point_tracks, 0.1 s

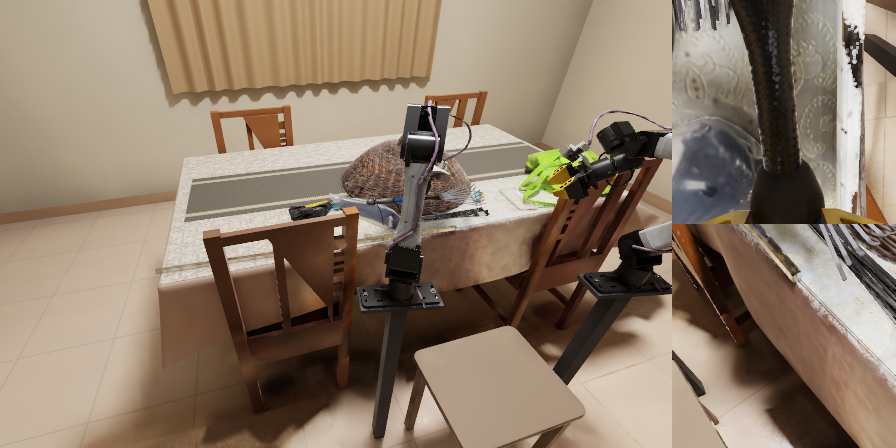R 627 -107 947, -78 35 52, 32 -49 81, 76. L 260 -93 1071, 2 86 51, 19 50 -85, 20. Camera 662, 0 -82 -57
0: (605.2, 168.5, 0.885)
1: (558.6, 193.7, 0.908)
2: (551.4, 180.5, 0.986)
10: (420.4, 159.8, 1.009)
11: (418.6, 198.0, 1.054)
12: (413.8, 192.7, 1.087)

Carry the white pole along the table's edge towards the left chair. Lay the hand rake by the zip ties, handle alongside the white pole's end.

0: (611.0, 166.0, 0.871)
1: (562.0, 190.9, 0.900)
2: (555.8, 176.2, 0.975)
10: (430.8, 158.3, 1.017)
11: (428.8, 194.6, 1.071)
12: (426.1, 192.0, 1.088)
